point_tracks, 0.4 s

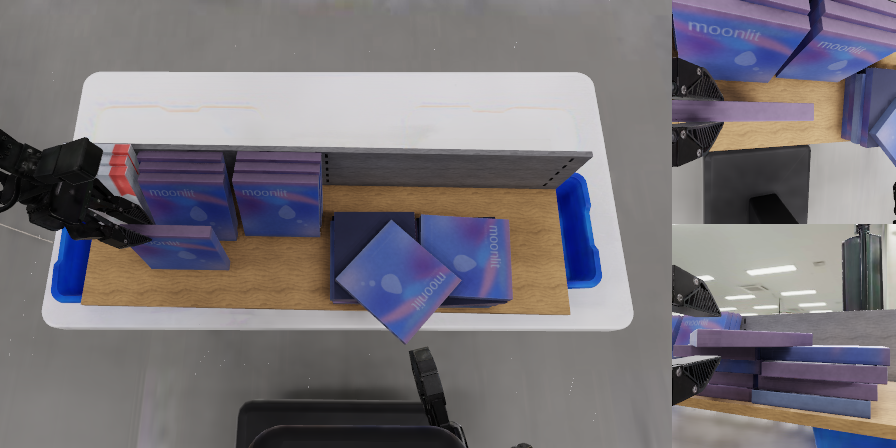R 136 212 796, -23 -93 28, 1 29 96, 36. L -304 12 771, 50 37 78, -2 91 -41, 18. Camera 1002, 0 -30 -95
0: (441.9, 433.6, 0.761)
1: (422.9, 354.8, 0.769)
2: (417.4, 356.1, 0.823)
10: (70.6, 200.9, 0.677)
11: (139.2, 243.2, 0.763)
12: (143.8, 220.8, 0.779)

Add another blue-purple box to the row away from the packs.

0: (438.0, 436.7, 0.761)
1: (420.8, 357.2, 0.769)
2: (415.4, 358.6, 0.823)
10: (70.6, 200.9, 0.677)
11: (140.2, 237.8, 0.767)
12: (142.6, 226.0, 0.775)
